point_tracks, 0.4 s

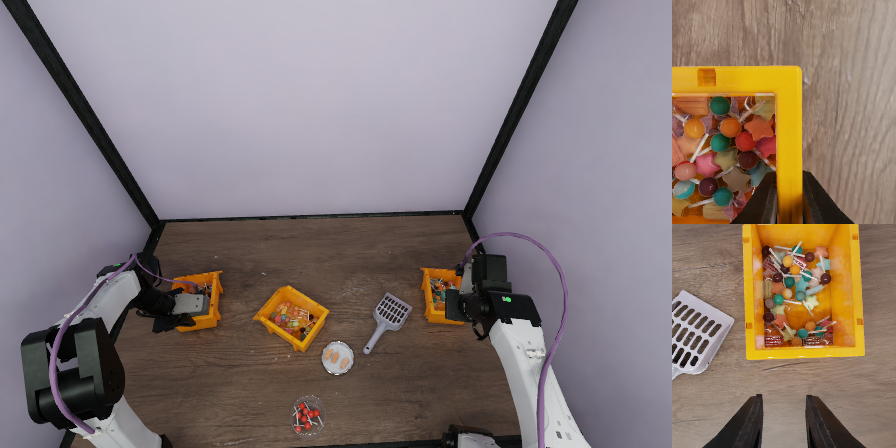R 293 196 762, 4 22 97, 99 8 -6, 22. L -385 258 841, 32 58 75, 17 74 -65, 10. Camera 873, 1 -66 -75
0: (477.1, 306.9, 0.645)
1: (448.7, 304.4, 0.763)
2: (466.4, 306.2, 0.760)
10: (157.6, 303.1, 0.751)
11: (190.4, 326.3, 0.831)
12: (191.9, 315.7, 0.850)

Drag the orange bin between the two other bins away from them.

0: (477.2, 306.9, 0.645)
1: (448.9, 304.5, 0.763)
2: (466.4, 306.2, 0.760)
10: (155.0, 308.7, 0.742)
11: (189.4, 331.1, 0.821)
12: (190.9, 323.8, 0.834)
